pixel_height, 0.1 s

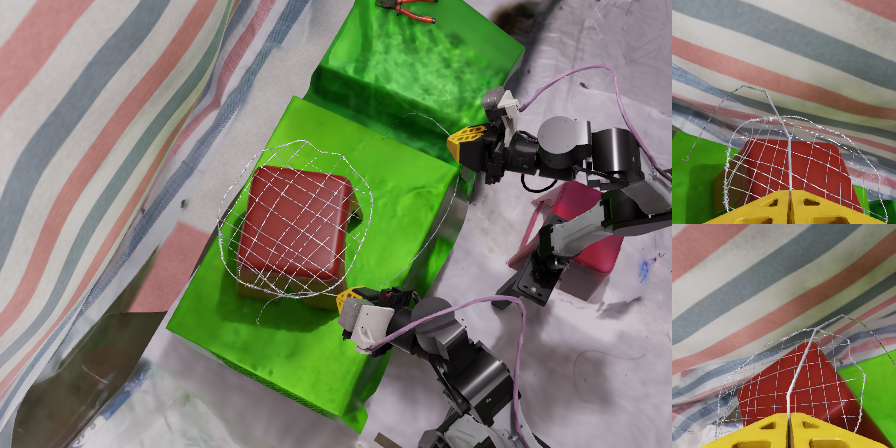R 188 1042 461, -90 29 32, 42 47 77, 0. L 12 1056 209, -81 34 47, 31 -43 85, 0. Camera 1583, 0 95 30, 100 0 0

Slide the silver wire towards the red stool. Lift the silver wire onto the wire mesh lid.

R442146559498473505499 L349281566513527506499
